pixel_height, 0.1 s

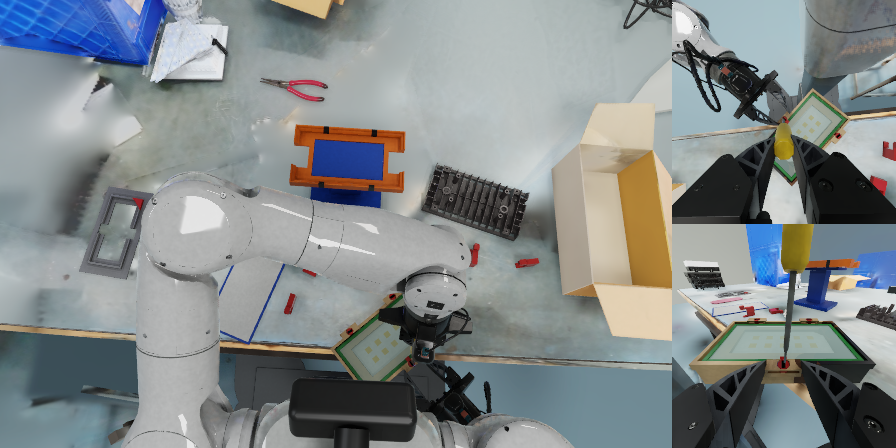R 167 996 5, -59 34 73, 78 0 62, 42. L 148 839 51, 5 95 -31, -98 11 15, 22. Camera 1038, 0 95 31, 100 0 0

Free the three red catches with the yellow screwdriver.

R416369043500500500458 L419342197500500500478
